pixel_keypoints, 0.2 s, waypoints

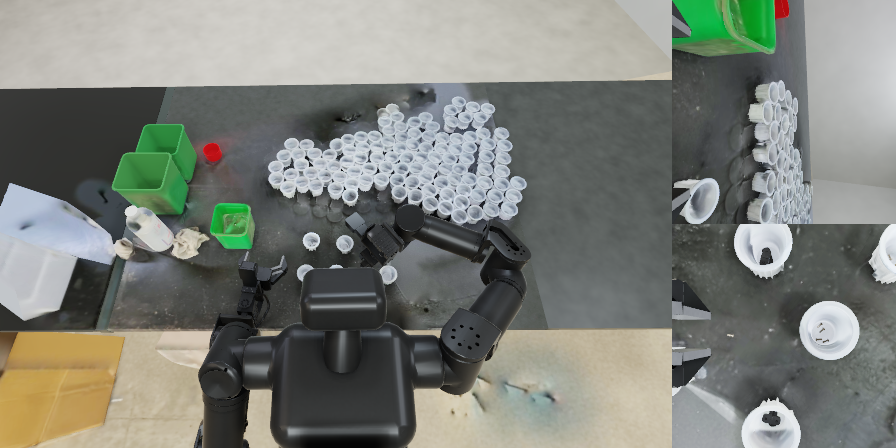R 110 130 1176, -6 40 91, 78 -55 29, 25. L -218 91 1162, 13 -73 67, 99 11 -7, 107. Camera 1195, -2 -46 -89

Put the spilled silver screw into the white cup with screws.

R537538504529563504537553501
